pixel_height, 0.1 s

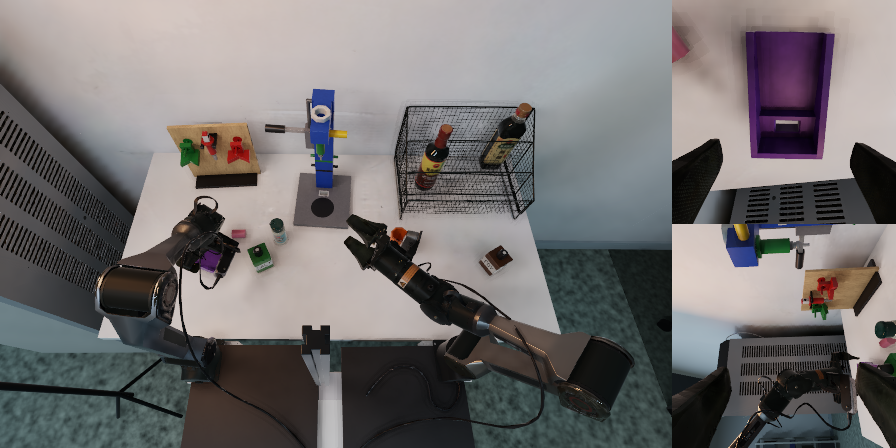R 48 679 329, -76 0 65, -1 100 -1, 94. L -348 883 376, -39 92 11, -29 -1 -96, 94. Camera 965, 2 89 46, 100 -2 0

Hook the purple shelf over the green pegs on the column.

R353232286500500500501 L197252058500500499501
